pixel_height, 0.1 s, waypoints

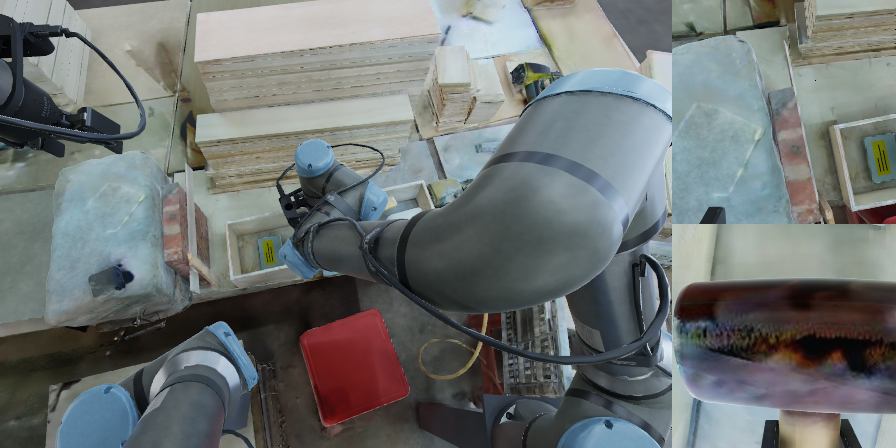R -52 850 393, 0 100 0, -41 0 91, 30. L -394 437 339, -1 96 26, 100 0 4, 87. Camera 938, -2 90 43, 100 3 0

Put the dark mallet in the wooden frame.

R326228076500499500470 L092150501500500500501
